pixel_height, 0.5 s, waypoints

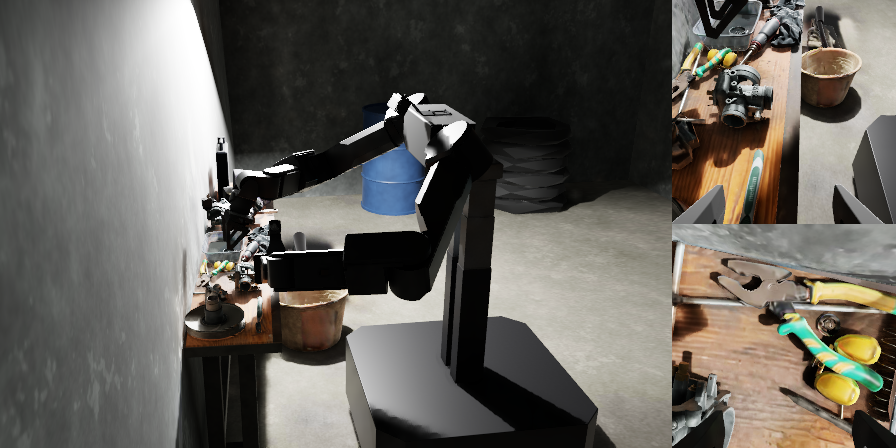R -292 691 1755, -34 93 -12, -30 2 95, 59. L -145 647 1487, -17 35 92, 98 0 18, 51. Base. Camera 796, 0 34 94, 100 0 0

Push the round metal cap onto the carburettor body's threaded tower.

R233230110503514491493 L274265150500500501501 B500500499
